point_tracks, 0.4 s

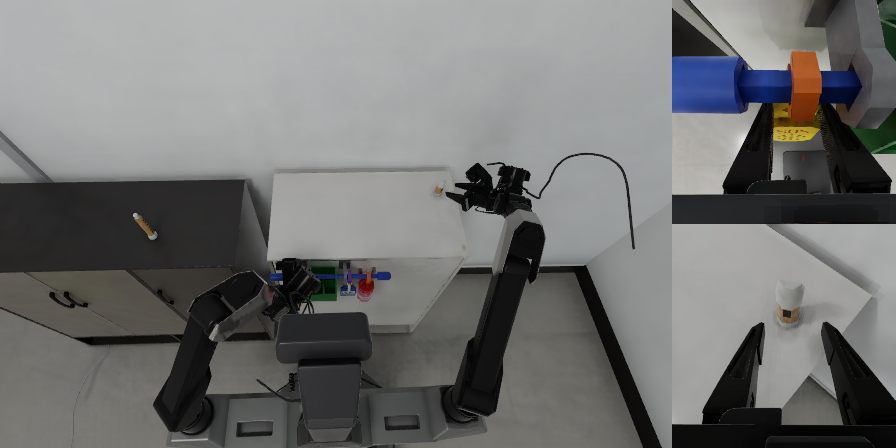R 359 -104 1112, -59 -29 76, 74 -57 36, 47. L -125 187 1075, -2 -7 100, 100 -2 2, 32. Camera 958, 1 -52 -86
0: (489.2, 199.2, 1.021)
1: (446.7, 195.8, 1.100)
2: (460.5, 184.0, 1.123)
10: (289.3, 298.4, 0.956)
11: (302.5, 286.9, 1.076)
12: (284.9, 287.4, 1.075)

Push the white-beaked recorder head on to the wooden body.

0: (478.4, 201.3, 1.028)
1: (439.5, 194.1, 1.114)
2: (455.4, 184.7, 1.134)
10: (290.1, 305.8, 0.972)
11: (297.4, 286.1, 1.087)
12: (290.7, 286.2, 1.087)
